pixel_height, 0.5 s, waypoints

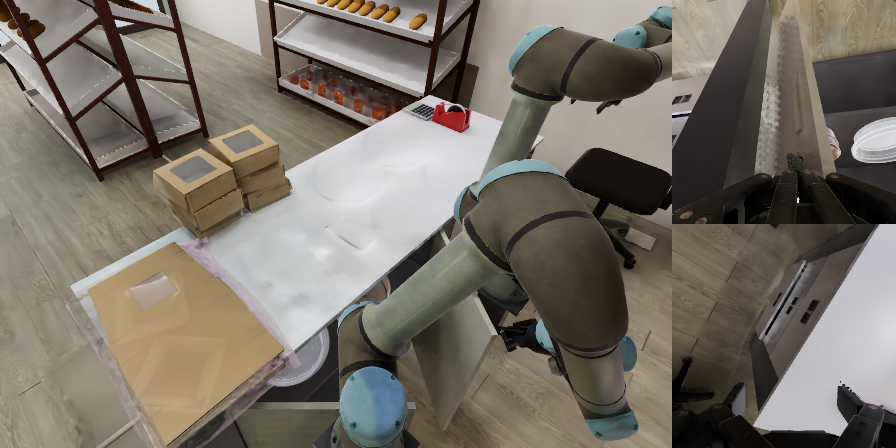R 829 586 1197, -18 95 26, -94 -24 23, 87. L 454 936 568, -40 71 58, -82 0 -57, 1. Camera 1275, 0 68 73, 100 0 0

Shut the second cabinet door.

R584107689500500500501 L451325337497493498499
